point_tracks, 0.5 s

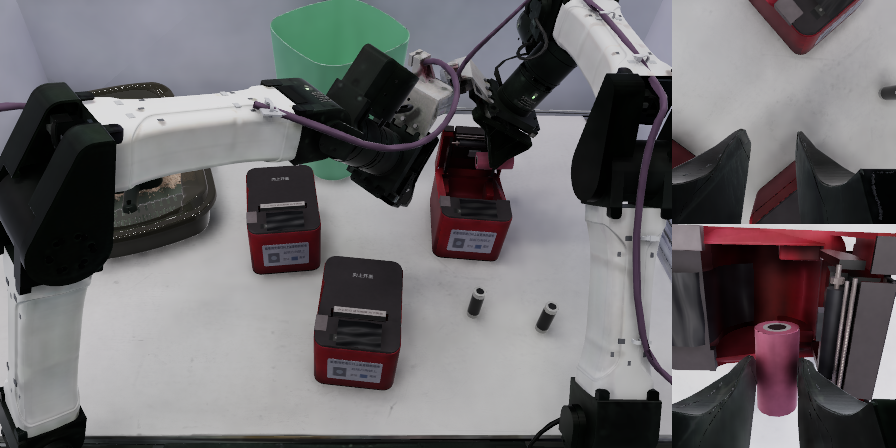R 244 -111 882, -46 57 68, 6 -74 67, 27. L 86 -48 774, 52 10 85, 69 53 -49, 27. Camera 699, 2 -69 -72
0: (547.9, 97.2, 0.801)
1: (494.6, 163.1, 0.866)
2: (490.9, 143.4, 0.897)
10: (355.5, 173.7, 0.672)
11: (411.5, 197.7, 0.762)
12: (386.0, 180.6, 0.785)

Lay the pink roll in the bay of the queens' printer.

0: (525.3, 128.3, 0.843)
1: (474.5, 184.4, 0.913)
2: (473.3, 176.5, 0.927)
10: (355.3, 173.9, 0.672)
11: (411.0, 198.1, 0.763)
12: (385.8, 181.1, 0.785)
